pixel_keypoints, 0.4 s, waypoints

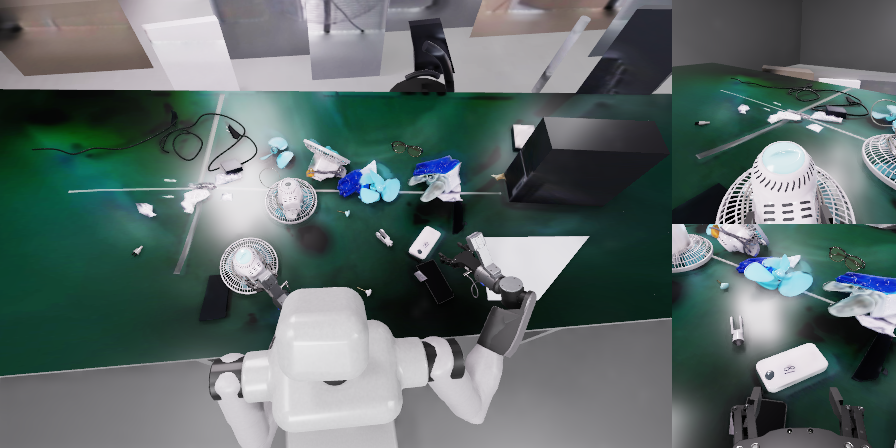R 393 92 1199, -38 -38 84, 88 -43 21, 70. L -274 165 1222, -65 -49 57, 73 -62 29, 70. Camera 1266, -1 -47 -88

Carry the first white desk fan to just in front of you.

L439600519432556519409584517
